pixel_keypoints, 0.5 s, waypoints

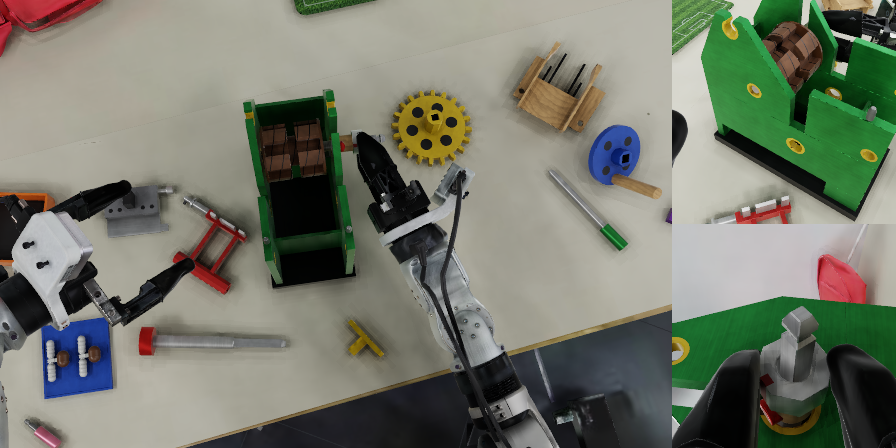R 29 -84 761, -46 -88 10, -1 12 99, 25. L -167 4 625, 72 -51 47, 64 74 -19, 81. Camera 835, 0 -25 -97

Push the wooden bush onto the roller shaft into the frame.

R576532512522386517520391484 L189621500349574499278443501
